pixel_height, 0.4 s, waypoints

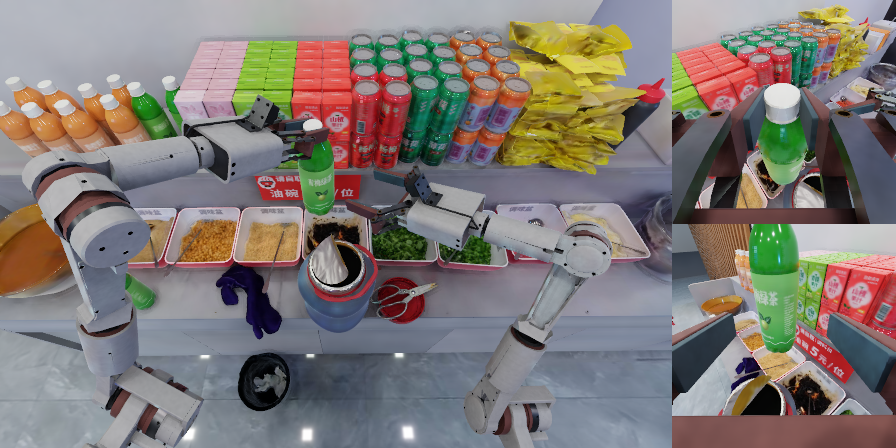R 41 408 339, -78 27 56, 59 3 81, 78. L -39 321 384, 57 43 70, 77 0 -64, 28. Base. Camera 882, -1 84 54, 100 1 0

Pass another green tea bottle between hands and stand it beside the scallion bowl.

R360187476501499500501 L318131562500502500472 B500500500
